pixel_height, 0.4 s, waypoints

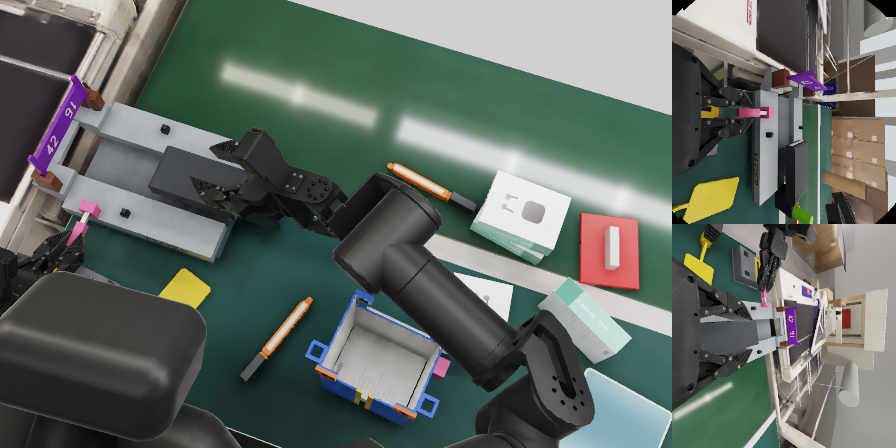R -186 997 450, -76 48 44, 49 -1 87, 50. L -420 1121 373, 29 51 81, 94 0 -33, 16. Camera 1200, 0 94 34, 100 0 0

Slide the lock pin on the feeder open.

R236178193489512495549 L074241079501500499538
